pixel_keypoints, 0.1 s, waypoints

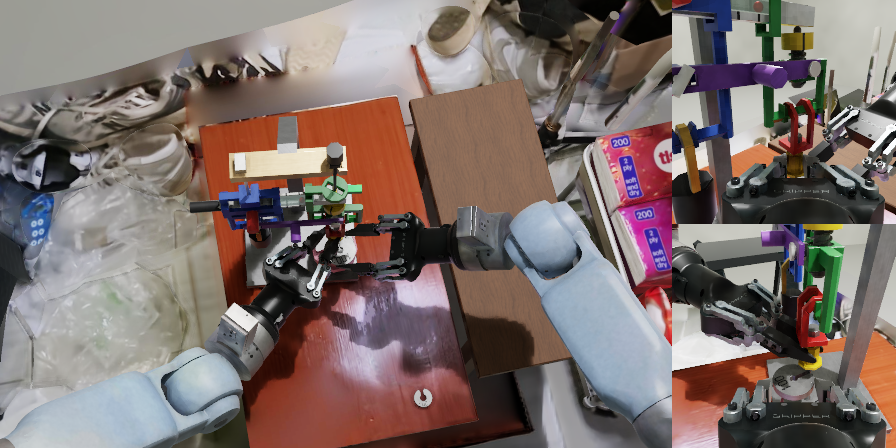R 13 38 1292, -86 6 51, 11 -95 30, 46. L -2 10 1268, 56 -67 48, 81 55 -18, 18. Camera 1352, 0 -30 -95

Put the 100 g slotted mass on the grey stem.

R582526502505541507507522497 L449601500505516501493505499
